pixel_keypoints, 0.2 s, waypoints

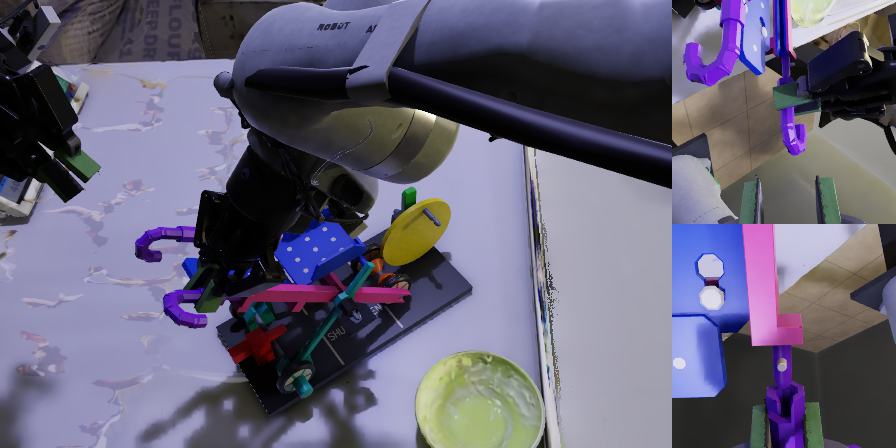R -132 70 692, -52 77 38, 54 63 -56, 18. L -250 -46 656, 68 69 25, 68 -48 -55, 30. Camera 846, -9 -62 -78

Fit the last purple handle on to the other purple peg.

R430466505369592497378612512 L144291500253409502231446498
